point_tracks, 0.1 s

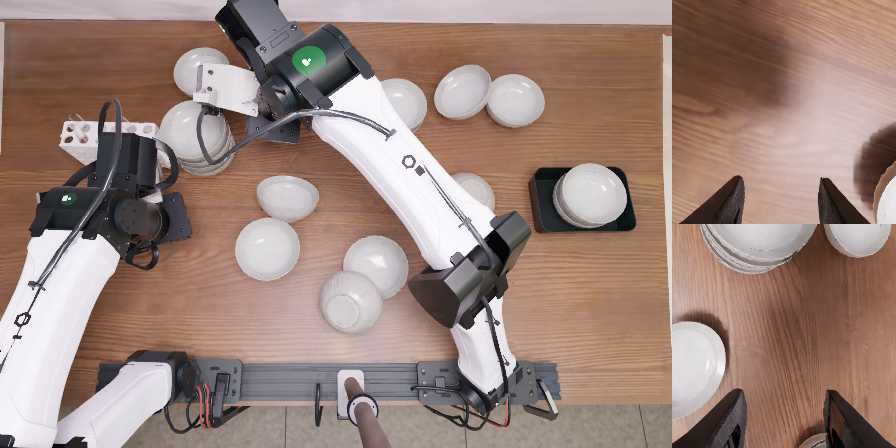R -105 -167 613, -34 -10 94, 10 -99 -7, 37. L -272 4 670, -12 6 99, 95 -30 13, 37. Camera 785, 1 -28 -96
0: (283.0, 95.6, 0.501)
1: (263.3, 130.6, 0.615)
2: (266.7, 91.1, 0.611)
10: (141.9, 222.4, 0.551)
11: (184.7, 221.6, 0.674)
12: (149.4, 232.1, 0.666)

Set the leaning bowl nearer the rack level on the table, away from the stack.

0: (317.3, 90.9, 0.502)
1: (295.5, 130.8, 0.618)
2: (295.5, 91.0, 0.615)
10: (168.4, 209.2, 0.558)
11: (204.2, 213.7, 0.681)
12: (169.0, 225.2, 0.671)
